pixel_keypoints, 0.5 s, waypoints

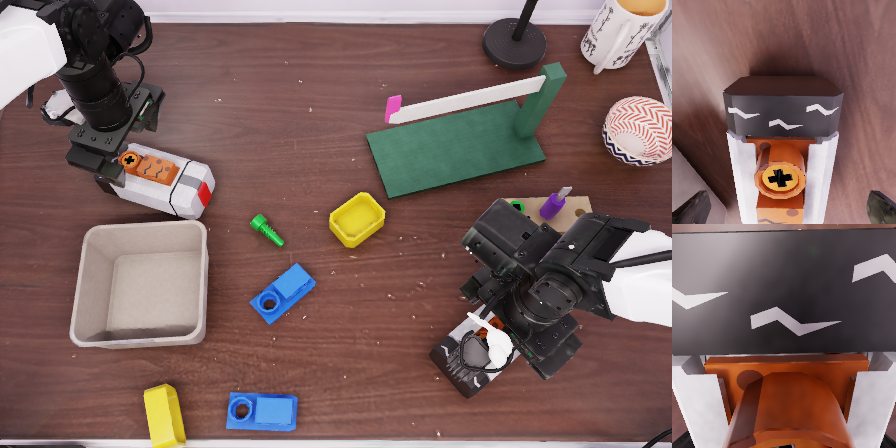R 218 133 689, 0 42 91, -63 -71 33, 94. L -285 -100 749, -1 43 90, 31 -86 42, 93. Camera 723, 0 -43 -90

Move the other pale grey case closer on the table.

R701614499702707500636603500 L262308485315342489276444487
